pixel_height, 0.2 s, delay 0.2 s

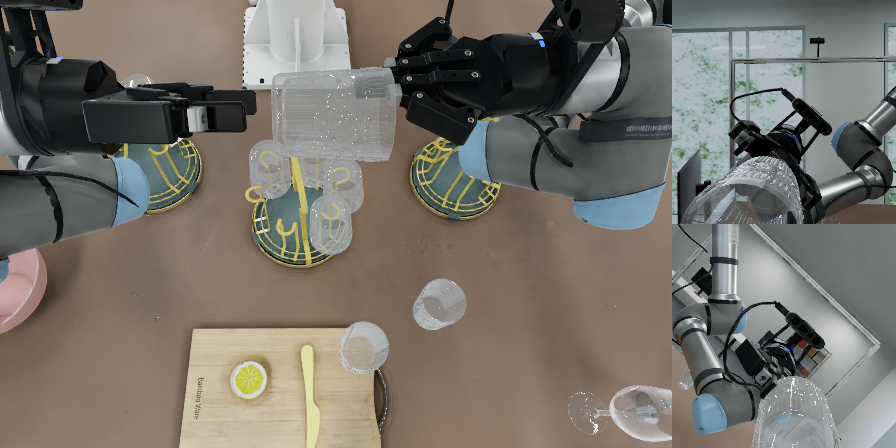R -51 294 235, 100 1 5, 4 -68 -73, 88. L 49 298 272, -99 0 -12, -12 0 99, 7. Camera 815, 6 91 41, 100 -7 0

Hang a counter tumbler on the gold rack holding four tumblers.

R283115513500500500500 L369083517500500500493
